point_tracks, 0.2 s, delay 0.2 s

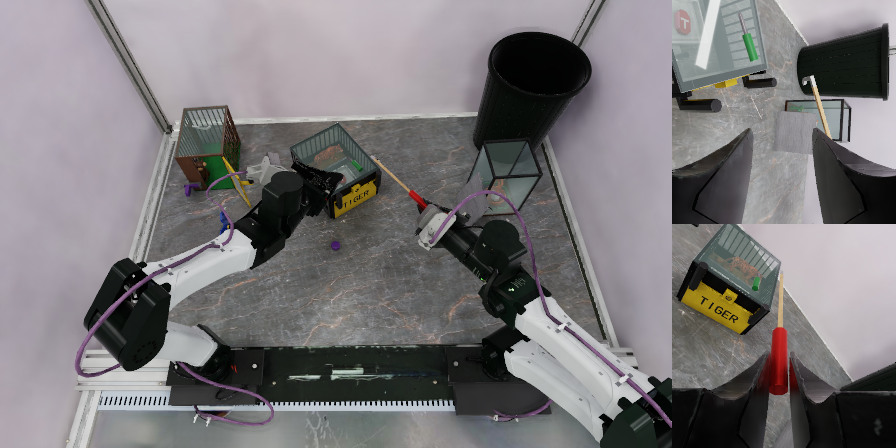R 178 -38 828, -63 -64 44, 56 -77 -31, 13. L -10 -90 900, 37 -61 70, 43 -56 -71, 45. Camera 949, -4 -50 -86
0: (468.6, 244.3, 0.775)
1: (418.0, 211.8, 0.833)
2: (428.3, 199.0, 0.823)
10: (309.2, 215.6, 0.816)
11: (338.0, 174.0, 0.877)
12: (325.6, 192.5, 0.923)

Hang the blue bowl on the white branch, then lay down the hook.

0: (438.7, 229.4, 0.801)
1: (398.7, 188.5, 0.847)
2: (406.3, 182.4, 0.844)
10: (303.9, 215.7, 0.814)
11: (333.1, 166.8, 0.851)
12: (328.8, 185.8, 0.906)
